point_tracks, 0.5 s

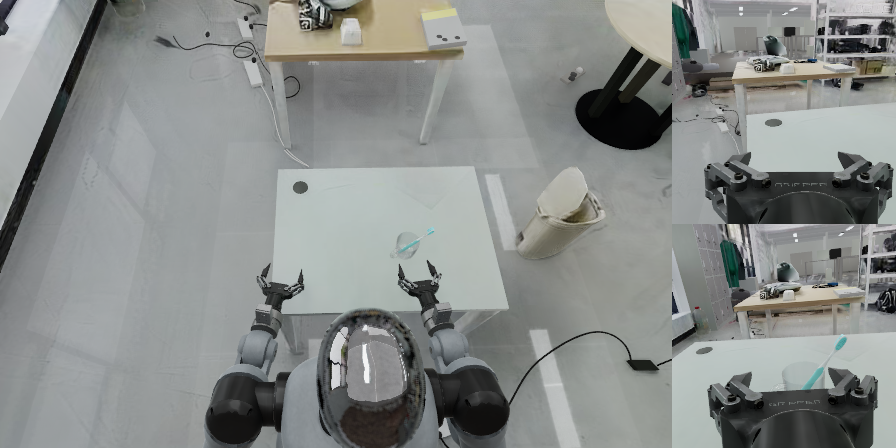R 245 123 1270, -17 -71 68, 98 -11 13, 90. L -158 132 1267, 16 -68 71, 98 16 -8, 102. Camera 1322, 1 -49 -87
0: (425.5, 294.0, 1.188)
1: (396.4, 264.8, 1.263)
2: (429.7, 260.5, 1.277)
10: (276.0, 296.5, 1.182)
11: (305.0, 268.9, 1.263)
12: (267.5, 262.5, 1.272)

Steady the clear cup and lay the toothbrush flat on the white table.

0: (429.7, 290.6, 1.208)
1: (404.6, 260.3, 1.278)
2: (429.0, 258.5, 1.297)
10: (293.0, 292.0, 1.192)
11: (323.6, 268.2, 1.272)
12: (287.3, 258.4, 1.286)
